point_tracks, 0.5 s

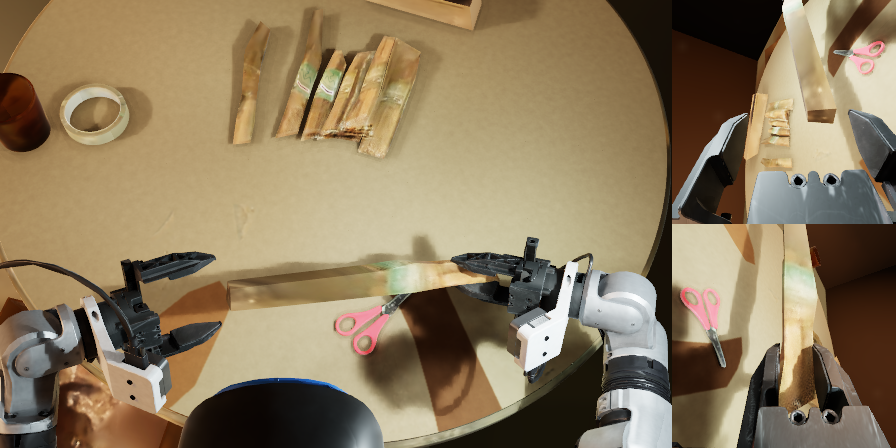R 140 54 747, -91 -17 38, -6 -85 -53, 26. L -133 74 694, 86 -25 45, -3 85 53, 84. Camera 851, 5 -43 -90
0: (572.8, 294.5, 0.701)
1: (460.3, 288.2, 0.759)
2: (461.8, 255.3, 0.735)
10: (90.5, 332.1, 0.641)
11: (211.8, 332.4, 0.722)
12: (204.2, 253.6, 0.667)

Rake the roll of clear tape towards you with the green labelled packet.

0: (565.9, 286.0, 0.713)
1: (454.4, 269.9, 0.755)
2: (456.2, 255.2, 0.744)
10: (90.8, 332.7, 0.642)
11: (212.8, 333.4, 0.721)
12: (204.2, 254.1, 0.667)
